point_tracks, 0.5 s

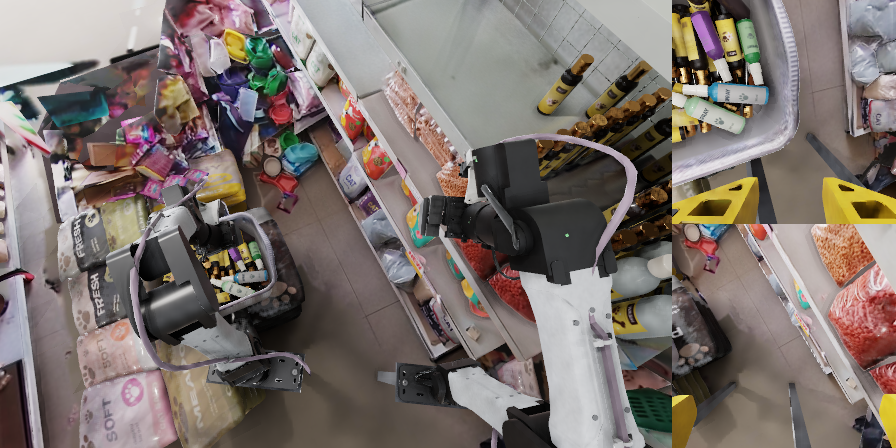R 213 -11 572, 3 -9 100, 100 7 -3, 94. L -276 49 871, 21 20 96, 93 -33 -13, 30. Camera 524, 2 -39 -92
0: (490.6, 223.4, 0.452)
1: (427.0, 215.4, 0.573)
2: (494.0, 219.8, 0.570)
10: (203.4, 235.1, 0.756)
11: (239.0, 239.8, 0.868)
12: (222.0, 246.0, 0.874)

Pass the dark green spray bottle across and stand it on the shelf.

10: (203.9, 239.5, 0.824)
11: (239.0, 243.8, 0.932)
12: (224.0, 251.3, 0.940)
